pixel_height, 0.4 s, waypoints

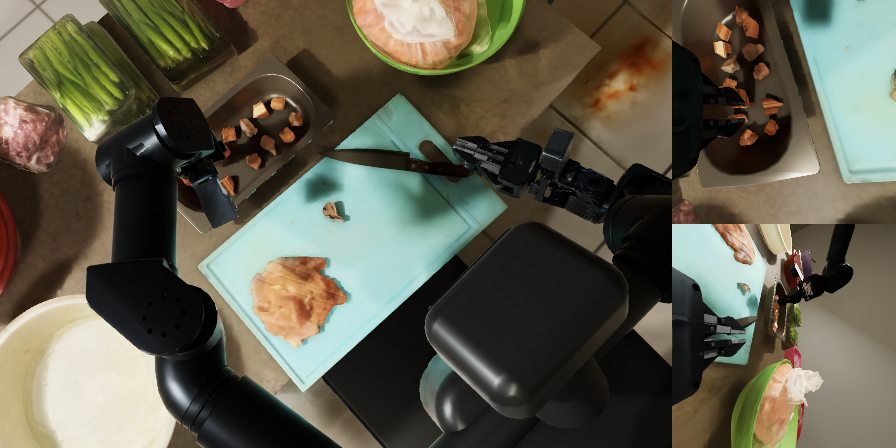R 217 880 268, -85 28 44, 47 6 88, 9. L -241 964 271, -8 98 17, -91 0 -42, 20. Camera 1012, 0 99 16, 100 0 0

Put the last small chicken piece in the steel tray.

R463149132500500500501 L229155052489551502487
